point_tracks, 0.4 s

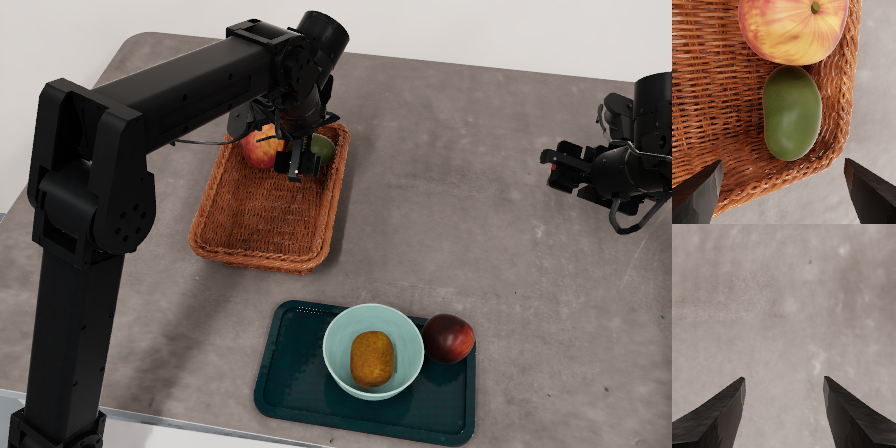R 311 -49 783, -21 9 97, 94 31 17, 46. L -37 -126 856, 7 18 98, 15 -97 17, 70. Camera 702, 0 -63 -78
0: (630.7, 171.7, 0.666)
1: (546.6, 179.6, 0.777)
2: (588.9, 195.2, 0.788)
10: (299.8, 106.9, 0.738)
11: (315.3, 109.1, 0.864)
12: (305.7, 167.5, 0.848)

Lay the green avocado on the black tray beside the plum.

0: (630.6, 171.9, 0.666)
1: (546.3, 179.6, 0.777)
2: (589.2, 195.3, 0.788)
10: (299.6, 117.5, 0.754)
11: (315.4, 113.4, 0.878)
12: (306.3, 171.7, 0.868)
